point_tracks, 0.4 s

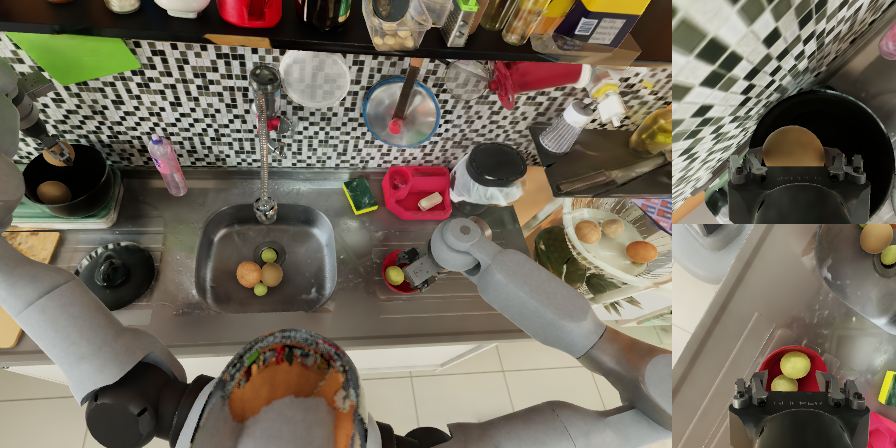R 174 130 968, -17 31 94, -53 -83 17, 61. L -711 -180 988, -18 31 93, 74 66 -7, 73. Camera 1113, 11 -49 -87
0: (423.0, 265.6, 0.856)
1: (413.9, 289.0, 0.961)
2: (395.8, 261.7, 0.975)
10: (35.7, 129.5, 0.876)
11: (73.7, 166.2, 0.984)
12: (48.8, 142.7, 0.991)

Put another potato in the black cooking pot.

0: (423.0, 265.5, 0.856)
1: (414.1, 289.2, 0.961)
2: (395.7, 261.3, 0.976)
10: (50.6, 146.5, 0.928)
11: (79.9, 174.5, 1.038)
12: (66.8, 162.1, 1.042)
